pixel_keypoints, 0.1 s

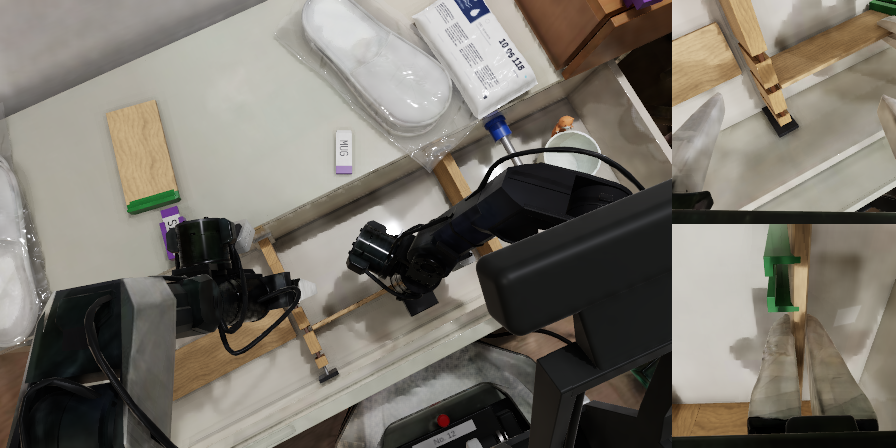R 111 95 892, -2 19 98, 45 88 -16, 8. L -82 104 763, 40 8 91, 90 -24 -37, 98. Camera 762, 0 -19 -98

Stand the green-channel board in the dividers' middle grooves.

R576577499562578499567595500 L396614500481595499409619501
